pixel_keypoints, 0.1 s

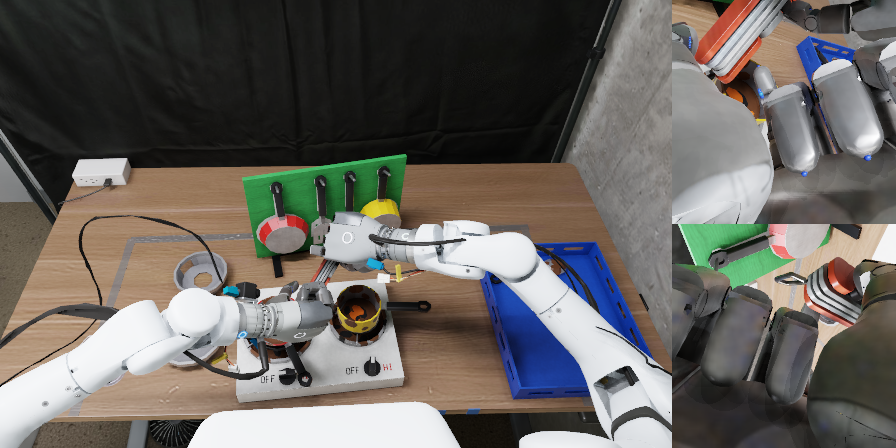R -1 62 973, -10 11 99, 85 52 3, 28, tips -62 -144 232, -59 -182 233, -30 -144 134, -9 -147 130, 10 -154 122. L -46 121 951, 18 -58 79, 96 27 -2, 49, tips -66 139 226, -65 198 226, -30 153 127, -9 155 123, 10 161 115. Camera 1013, 0 -66 -75

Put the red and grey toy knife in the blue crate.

R507543500495544500504551499m500500500 L443665468480600471441583471t500500500i500500500r500500500
